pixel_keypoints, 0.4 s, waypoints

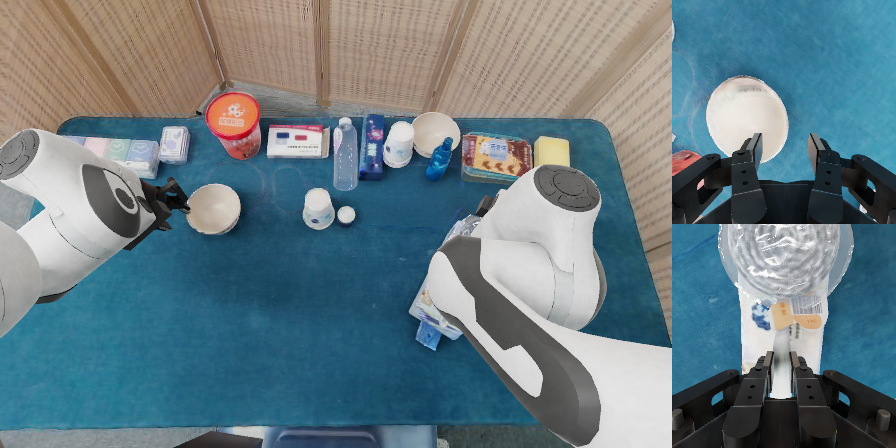R 229 103 719, -5 44 90, 89 43 -16, 14. L -322 -15 791, 18 21 96, -76 65 0, 42. Camera 854, 1 -36 -93

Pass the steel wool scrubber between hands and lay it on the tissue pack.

R649554519619584515629592518 L303467522331506519354475519
